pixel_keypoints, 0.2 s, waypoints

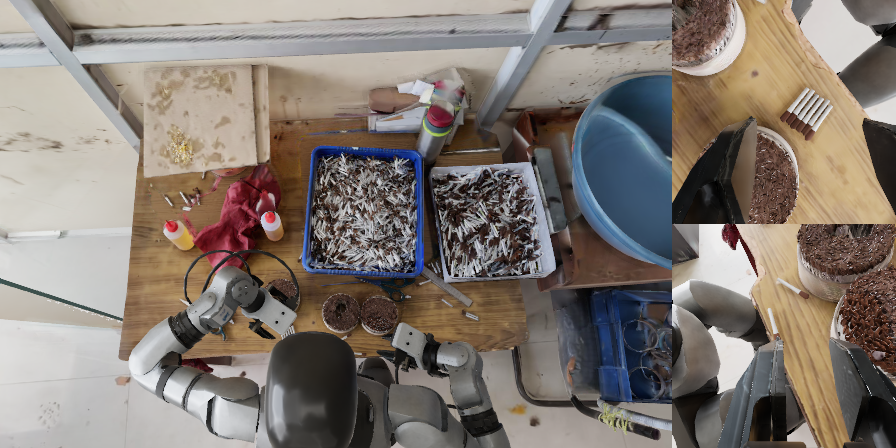R 100 253 943, -77 1 64, 36 -82 44, 26. L -114 206 946, 42 56 71, -56 78 -28, 60. Camera 1032, 0 -34 -94

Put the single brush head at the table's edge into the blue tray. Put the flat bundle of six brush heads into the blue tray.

R587702512533703509538675505 L425605508434666512461630507
